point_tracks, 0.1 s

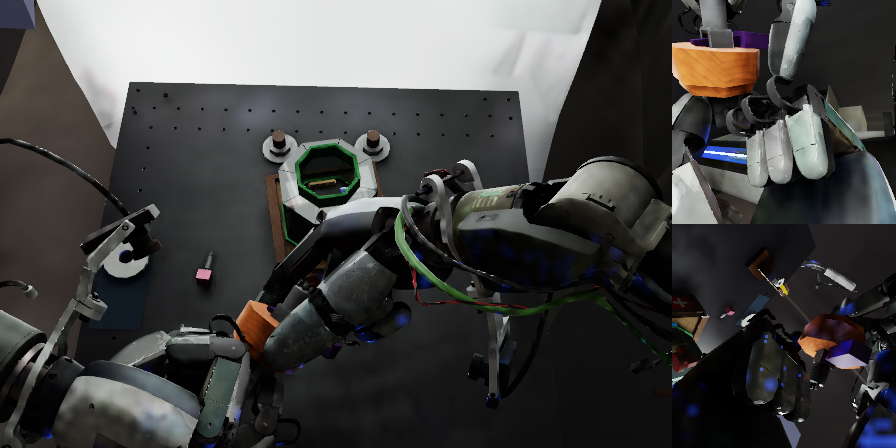R -45 81 523, -96 19 -21, 24 17 -96, 68, tips 37 118 69, 41 25 77, 23 74 2, 36 73 -13, 47 71 -29. L -66 112 523, 49 12 87, 74 47 -48, 24, tips 34 -95 76, 32 -43 79, 25 -73 17, 41 -70 5, 56 -67 -8. Camera 701, 0 -46 -89
0: (424.4, 297.0, 0.549)
1: (268.5, 313.1, 0.565)
2: (287.5, 349.9, 0.481)
3: (0.037, 0.118, 0.069)
4: (0.041, 0.025, 0.077)
5: (0.023, 0.074, 0.002)
6: (0.036, 0.073, -0.013)
7: (0.047, 0.071, -0.029)
10: (132.3, 384.7, 0.419)
11: (269.6, 388.6, 0.512)
12: (230.4, 355.2, 0.533)
13: (0.034, -0.095, 0.076)
14: (0.032, -0.043, 0.079)
15: (0.025, -0.073, 0.017)
16: (0.041, -0.070, 0.005)
17: (0.056, -0.067, -0.008)

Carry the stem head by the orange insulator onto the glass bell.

0: (424.8, 297.0, 0.549)
1: (269.3, 313.0, 0.565)
2: (287.9, 349.8, 0.483)
10: (132.1, 384.5, 0.419)
11: (258.5, 379.1, 0.518)
12: (240.7, 363.9, 0.528)
13: (0.034, -0.096, 0.076)
14: (0.032, -0.042, 0.079)
